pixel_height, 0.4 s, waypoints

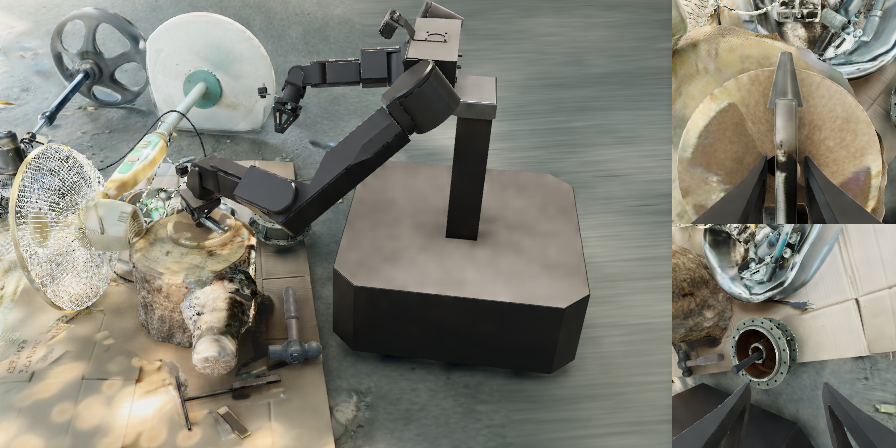R -171 1082 2093, -34 84 -42, 14 49 86, 54. L -355 1107 1657, -23 94 23, 71 1 70, 28. Base. Camera 1386, 0 56 83, 100 0 0

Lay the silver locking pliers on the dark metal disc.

R280129304500500500501 L199217272500500500472 B500500500
